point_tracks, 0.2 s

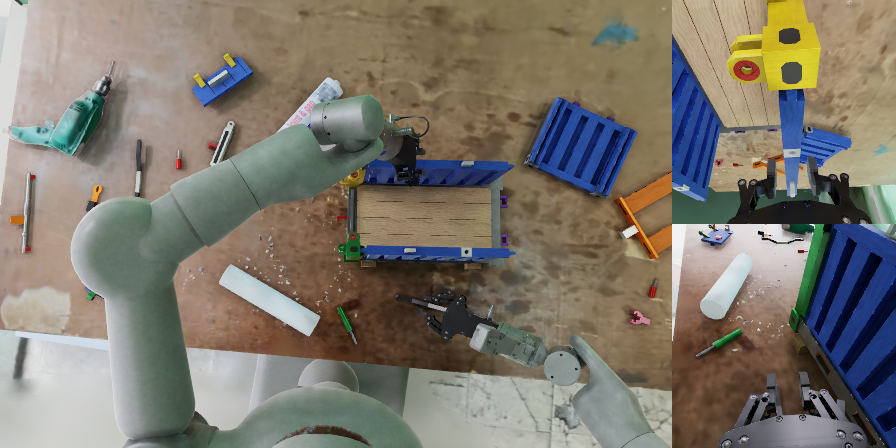R 178 160 1043, -86 -34 38, 34 -94 -6, 23. L 143 -109 943, 50 12 86, 2 -99 13, 31. Camera 1150, 0 -12 -99
0: (487.6, 332.1, 0.997)
1: (423.9, 316.4, 1.044)
2: (431.7, 296.0, 1.042)
10: (389.3, 144.7, 0.840)
11: (417.4, 147.6, 0.946)
12: (417.3, 175.8, 0.940)

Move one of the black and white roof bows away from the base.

0: (501.1, 329.7, 0.998)
1: (437.4, 316.7, 1.052)
2: (444.0, 296.6, 1.050)
10: (389.2, 144.7, 0.840)
11: (417.4, 147.3, 0.946)
12: (417.2, 176.1, 0.940)
